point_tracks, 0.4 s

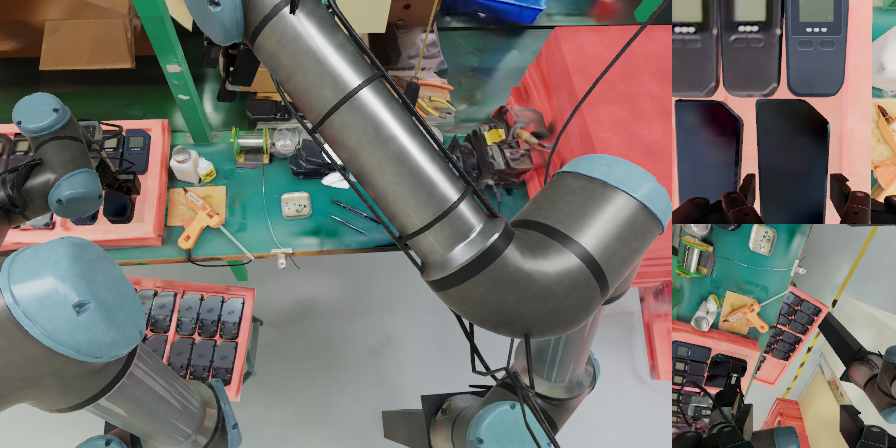R -169 -203 646, -42 62 66, 43 78 -46, 72. L -476 -54 990, -5 38 92, 100 -5 8, 65. Camera 1035, 5 -38 -92
0: (241.1, 0.7, 0.567)
1: (207.0, 60.9, 0.667)
2: (227.1, 102.0, 0.625)
10: (92.6, 172.5, 0.880)
11: (137.0, 198.4, 0.994)
12: (96.7, 200.1, 0.987)

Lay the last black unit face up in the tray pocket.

0: (241.1, 0.6, 0.567)
1: (207.0, 60.7, 0.667)
2: (227.1, 102.0, 0.625)
10: (62.9, 164.0, 0.798)
11: (118.9, 193.0, 0.913)
12: (66.8, 195.2, 0.905)
